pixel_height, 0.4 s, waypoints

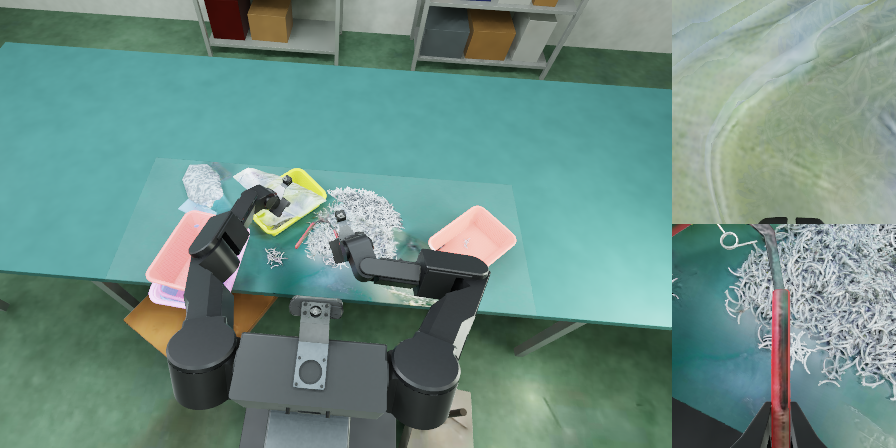R 42 1025 544, -19 86 48, 94 1 35, 9. L -169 1197 797, 29 89 34, 78 -1 -63, 0. Camera 1229, 2 85 52, 100 -2 0

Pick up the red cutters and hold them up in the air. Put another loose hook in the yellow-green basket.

R343246203501500499491 L283208029499500502524
